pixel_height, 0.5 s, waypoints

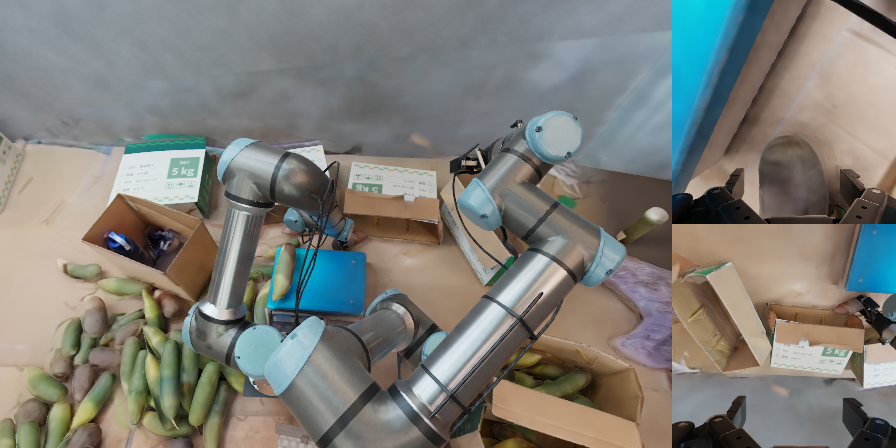R 320 643 525, 1 86 50, -100 0 2, 88. L 11 1234 653, 37 89 -25, -43 41 80, 88. Camera 1272, -1 86 51, 100 1 0

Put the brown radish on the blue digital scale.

L341243032500500501460
